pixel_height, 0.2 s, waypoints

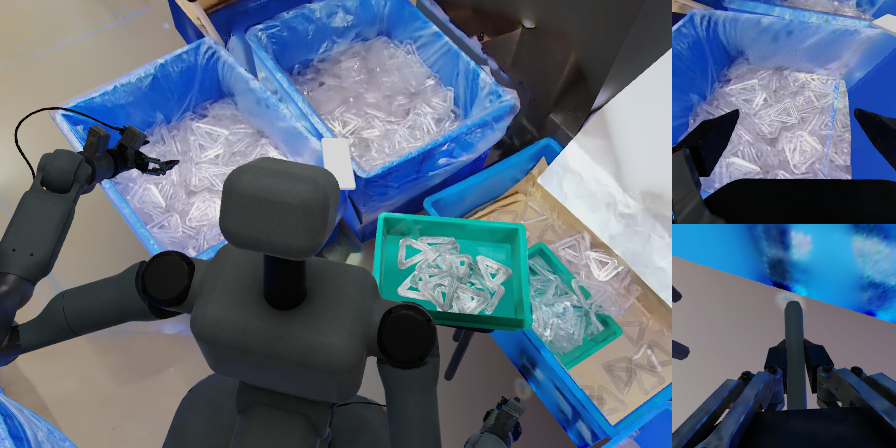R 450 1614 458, 42 74 52, 81 -4 -59, 16. L -426 1193 982, 47 58 67, 81 2 -59, 101. Camera 1720, 0 84 54, 100 0 0

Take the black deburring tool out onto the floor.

R508417071501502500484
